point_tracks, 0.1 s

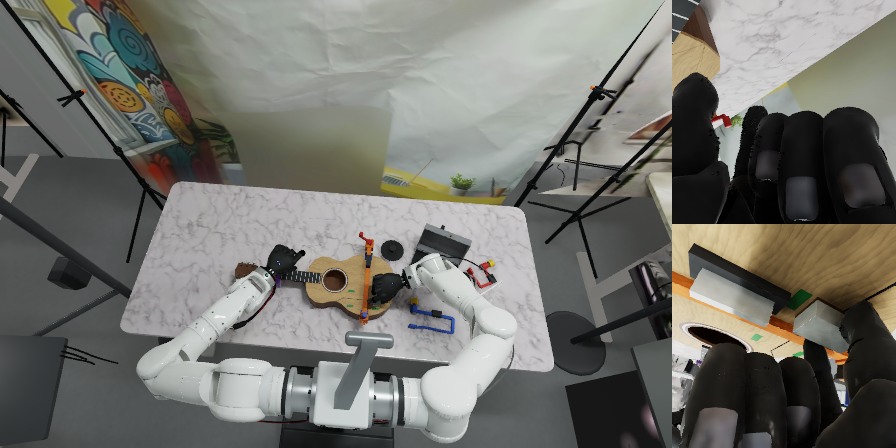R 150 281 1369, -21 84 50, 98 20 9, 24, tips 19 -136 208, 31 -153 191, 12 -122 113, 25 -126 115, 25 -115 98. L -151 137 1367, 43 28 86, 31 -94 15, 34, tips -18 146 192, -6 179 196, -9 130 109, -4 126 98, 9 126 85. Camera 1416, 0 -50 -87
0: (385.7, 275.0, 1.310)
1: (370.9, 299.1, 1.367)
2: (382.4, 301.2, 1.371)
3: (0.019, -0.136, 0.208)
4: (0.031, -0.153, 0.191)
5: (0.012, -0.122, 0.113)
6: (0.025, -0.126, 0.115)
7: (0.025, -0.115, 0.098)
10: (276.7, 254.2, 1.264)
11: (297.5, 254.1, 1.372)
12: (292.7, 268.1, 1.363)
13: (-0.018, 0.146, 0.192)
14: (-0.006, 0.179, 0.196)
15: (-0.009, 0.130, 0.109)
16: (-0.004, 0.126, 0.098)
17: (0.009, 0.126, 0.085)

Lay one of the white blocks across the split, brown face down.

0: (385.7, 275.0, 1.311)
1: (369.9, 299.0, 1.368)
2: (383.4, 301.5, 1.372)
3: (0.017, -0.135, 0.208)
4: (0.030, -0.157, 0.194)
10: (276.6, 254.2, 1.265)
11: (297.5, 253.9, 1.372)
12: (292.5, 268.5, 1.363)
13: (-0.018, 0.146, 0.191)
